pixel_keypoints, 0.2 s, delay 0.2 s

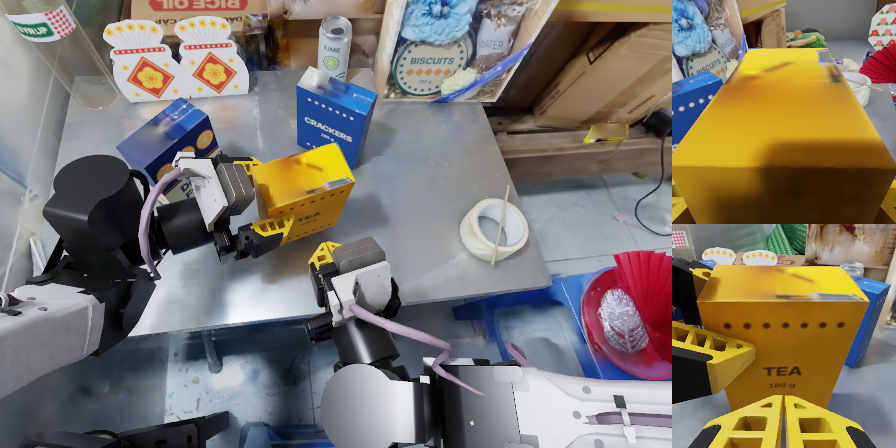R -9 34 406, -34 -79 51, 94 -28 20, 0. L -74 -33 438, 87 -31 38, 41 88 -24, 56. Camera 551, 9 -41 -91

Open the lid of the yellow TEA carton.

R532694500484547500500539500 L347521558452508537433446547
